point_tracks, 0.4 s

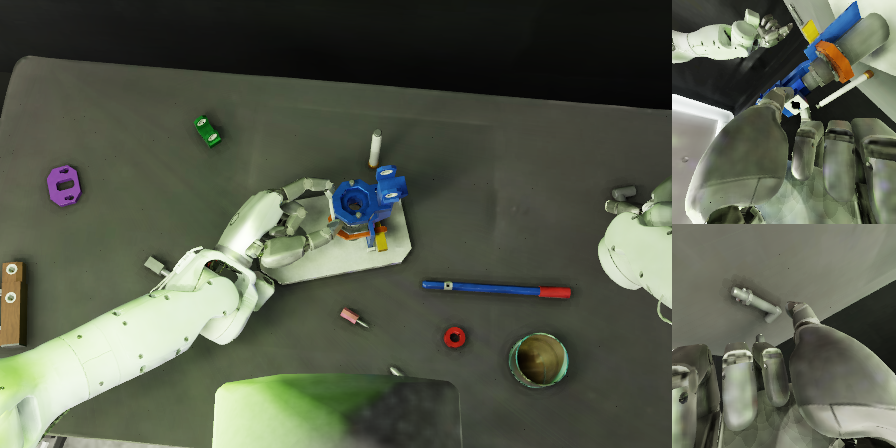R 454 -29 1053, -5 6 100, -98 21 -7, 56, tips -57 -57 202, -55 -126 201, -29 -73 101, -9 -77 96, 10 -85 87. L -1 -18 971, 95 -9 30, -18 -94 29, 24, tips -44 80 195, -44 113 194, -23 80 98, -2 81 92, 15 86 84. Camera 1053, 0 -28 -96
0: (679.2, 196.7, 0.933)
1: (659.5, 199.6, 1.055)
2: (612.2, 210.1, 1.050)
3: (-0.057, -0.057, 0.202)
4: (-0.055, -0.126, 0.201)
5: (-0.029, -0.073, 0.101)
6: (-0.009, -0.077, 0.096)
7: (0.010, -0.085, 0.087)
10: (250.2, 218.9, 0.935)
11: (332.2, 196.7, 0.977)
12: (337.8, 226.4, 0.965)
13: (-0.044, 0.080, 0.195)
14: (-0.044, 0.113, 0.194)
15: (-0.023, 0.080, 0.098)
16: (-0.002, 0.081, 0.092)
17: (0.015, 0.086, 0.084)

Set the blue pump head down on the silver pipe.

0: (679.2, 197.0, 0.933)
1: (659.2, 199.9, 1.055)
2: (612.5, 210.3, 1.050)
10: (250.4, 220.2, 0.941)
11: (333.4, 205.9, 0.979)
12: (335.9, 219.2, 0.973)
13: (-0.044, 0.079, 0.195)
